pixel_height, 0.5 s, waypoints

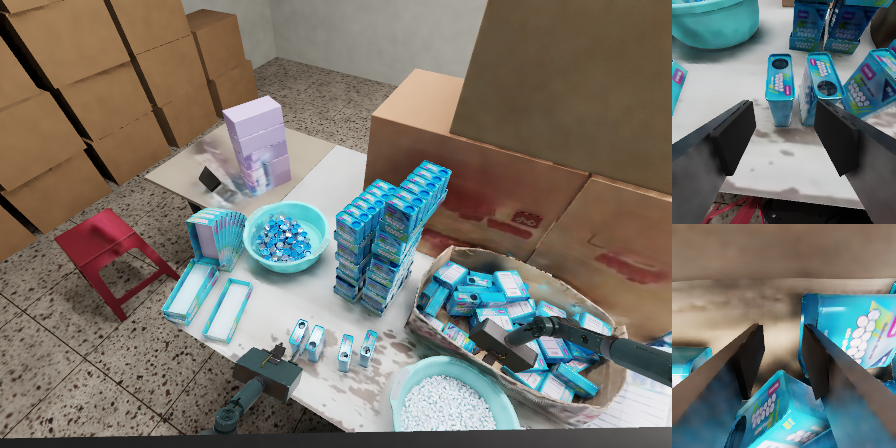R 442 1005 354, -15 98 11, -77 -18 61, 30. L -142 924 337, 29 64 71, 93 0 -38, 47. Base. Camera 1047, 0 75 67, 100 0 0

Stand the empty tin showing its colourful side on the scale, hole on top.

R482353050500500499499 L288352123500500500499 B500500500
